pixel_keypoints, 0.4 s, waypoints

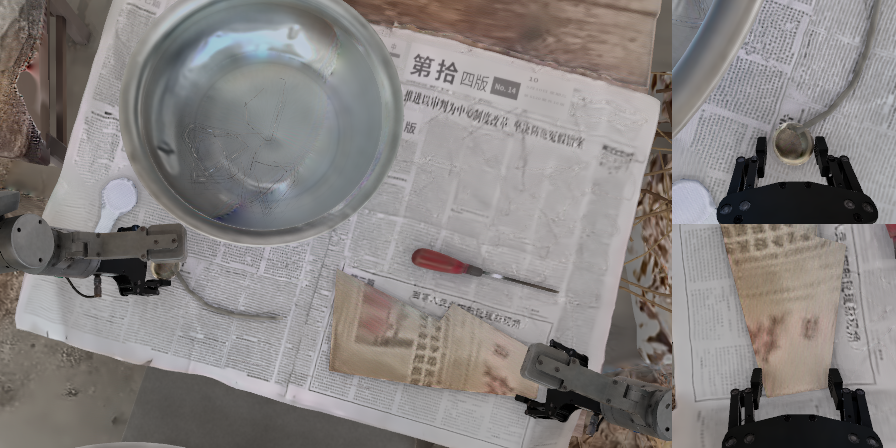R 264 201 1099, -49 -4 87, 37 -91 17, 61. L -239 53 1121, 45 12 88, 7 98 -17, 44. Camera 1137, 0 -17 -99

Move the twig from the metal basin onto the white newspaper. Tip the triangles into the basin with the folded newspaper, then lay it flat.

R769757500691761501707692499 L262549501325572504324550497
